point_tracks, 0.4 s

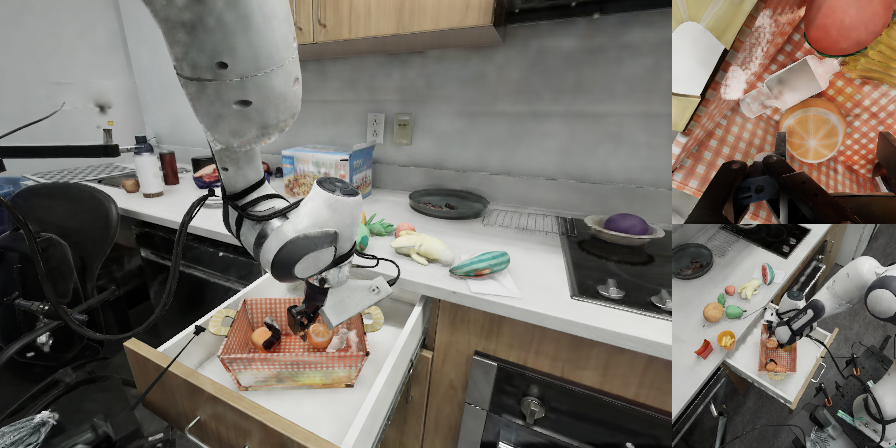R -39 220 689, -12 80 58, -79 28 -55, 69. Camera 556, -1 -93 -36
0: (323.3, 289.2, 0.620)
1: (334.2, 319.4, 0.714)
2: (299.5, 338.6, 0.665)

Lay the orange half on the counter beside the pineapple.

0: (325.8, 296.7, 0.641)
1: (335.5, 324.2, 0.736)
2: (302.5, 343.3, 0.687)
